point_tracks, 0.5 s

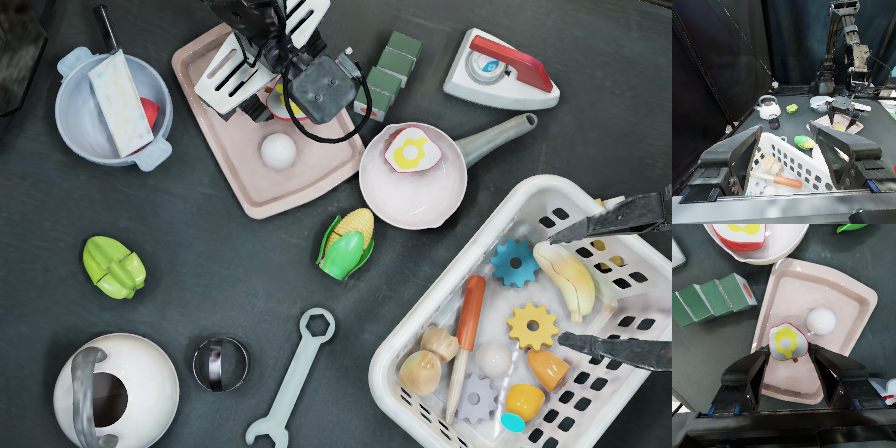R -56 -142 756, 18 29 94, -69 72 -9, 49. L 168 46 504, -100 2 10, 0 -98 22, 62. Camera 756, 0 -15 -99
0: (251.6, 31.9, 0.643)
1: (306.8, 70.6, 0.759)
2: (262.3, 115.8, 0.753)
10: (743.1, 285.7, 0.492)
11: (564.4, 232.6, 0.513)
12: (572.8, 345.4, 0.495)

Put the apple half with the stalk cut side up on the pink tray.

0: (250.7, 32.2, 0.647)
1: (302.3, 73.6, 0.762)
2: (263.5, 112.9, 0.756)
10: (743.1, 285.8, 0.492)
11: (564.3, 232.8, 0.513)
12: (572.7, 345.5, 0.495)
